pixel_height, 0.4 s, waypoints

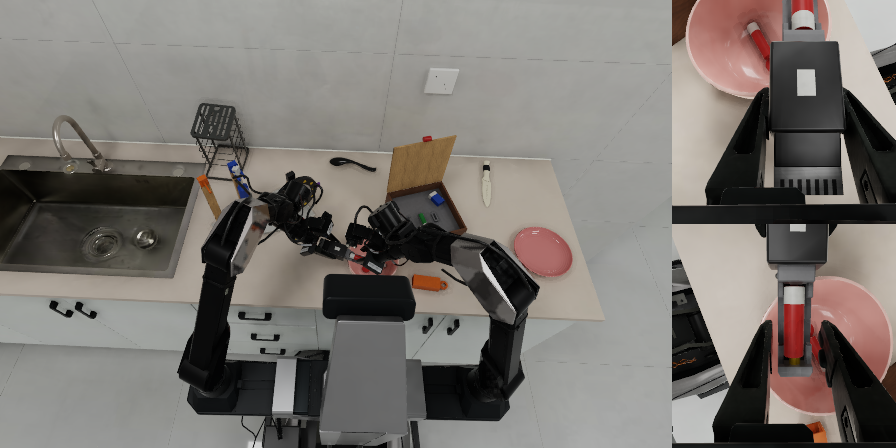R 85 885 458, -48 83 28, 35 -11 93, 27. L 6 913 490, 78 58 -22, -34 10 -93, 37. Camera 1051, 1 85 53, 100 -2 0

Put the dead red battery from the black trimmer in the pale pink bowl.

R359257147499500499499 L333249138500500500463
